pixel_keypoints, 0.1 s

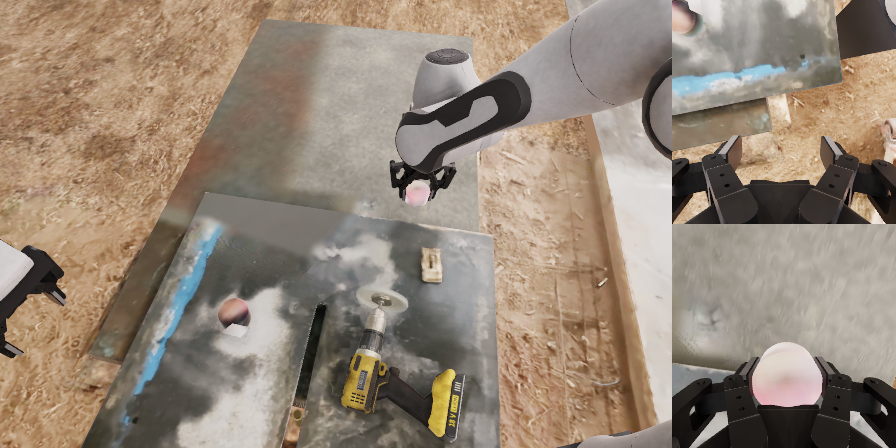R 178 -67 957, 0 62 78, 100 2 -1, 48. L -410 135 594, 0 60 80, -38 74 -56, 70. Camera 782, 0 -60 -80

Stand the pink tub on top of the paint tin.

R575409470561468475574468476 L147582500174694497227605502
